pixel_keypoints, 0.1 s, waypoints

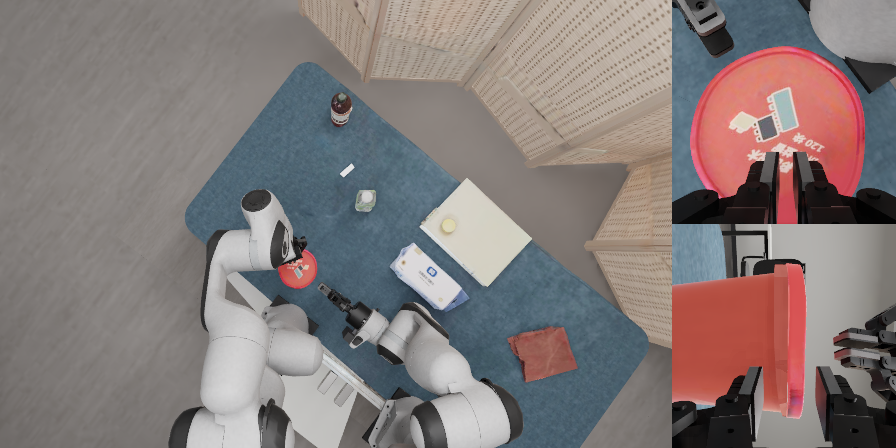R -35 197 1307, -79 -62 0, 2 -3 -100, 28. L -132 99 1245, 14 47 87, -94 34 -3, 9. Camera 1433, 0 -4 -100

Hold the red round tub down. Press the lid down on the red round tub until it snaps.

R519632499489595497488598504 L449543500453570500466564500
